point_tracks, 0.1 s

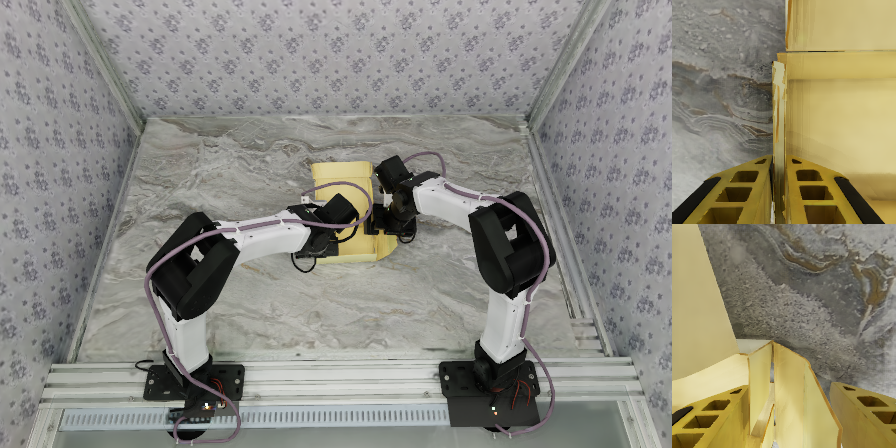R 115 17 1057, -21 35 91, 98 7 20, 53. L -49 51 1031, -4 12 99, 100 -4 5, 6. Camera 942, 0 -52 -86
0: (400.0, 212.7, 0.947)
1: (368.8, 230.1, 1.050)
2: (397.1, 232.0, 1.064)
10: (315.1, 241.3, 0.912)
11: (320.7, 245.0, 1.032)
12: (310.0, 245.4, 1.031)

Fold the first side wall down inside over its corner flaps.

0: (402.3, 214.7, 0.943)
1: (370.6, 232.5, 1.045)
2: (398.6, 234.4, 1.060)
10: (315.1, 241.3, 0.912)
11: (319.5, 245.0, 1.032)
12: (311.2, 245.3, 1.031)
